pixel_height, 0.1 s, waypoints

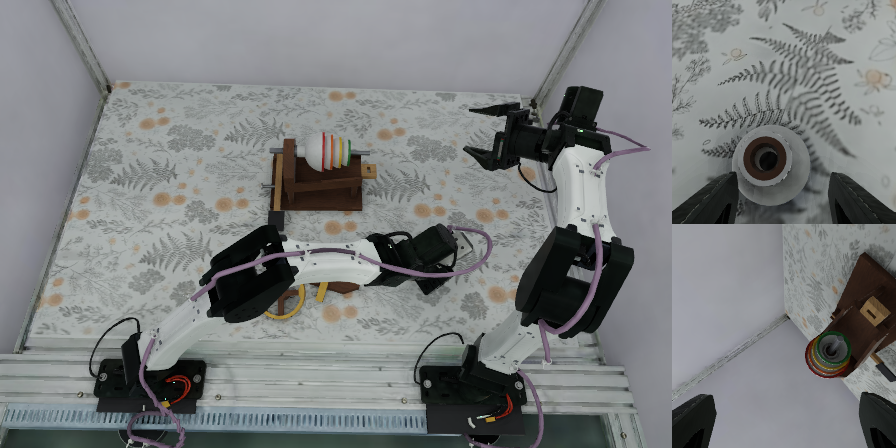R 280 693 602, -70 41 58, -1 81 -59, 70. L 250 918 423, 59 73 34, 49 1 -87, 45. Camera 956, 3 87 49, 100 -3 0

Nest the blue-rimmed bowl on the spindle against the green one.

R473130263500500500501 L446261038501498498499
